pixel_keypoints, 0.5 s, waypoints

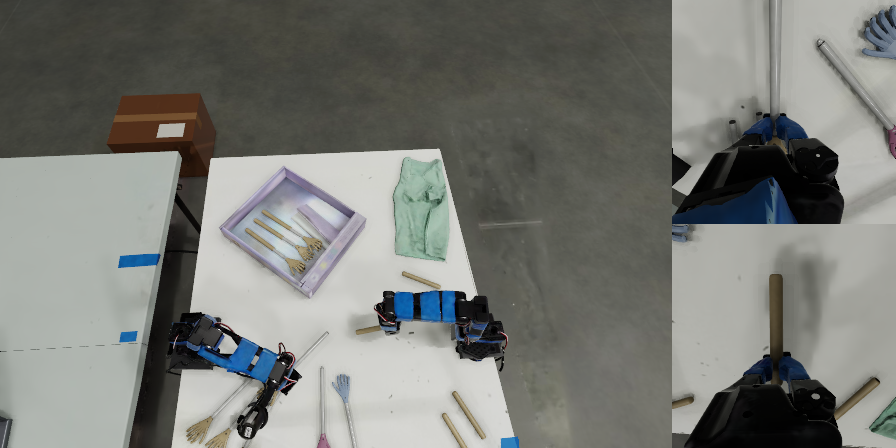R 126 233 828, 15 48 86, -12 -86 50, 12. L -109 350 785, -5 45 89, 73 62 -27, 8. Camera 911, 1 -47 -88

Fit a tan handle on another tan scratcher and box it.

R552625500553652504551640496 L457676564458694554457682554
